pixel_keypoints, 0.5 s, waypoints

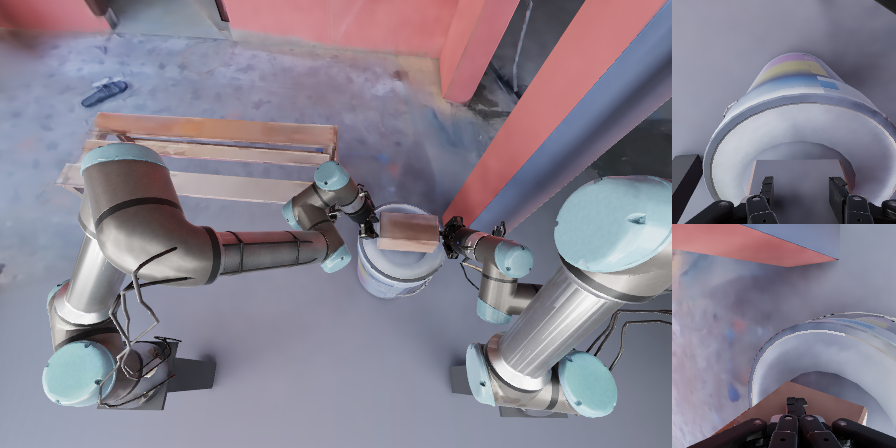R 330 28 974, -20 -16 97, -7 99 15, 1. L 124 13 994, 46 43 78, 8 -89 44, 49. Camera 1339, 0 -44 -90

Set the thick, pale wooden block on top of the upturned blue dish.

R627527510604512510603517508 L526481506542491506540523502
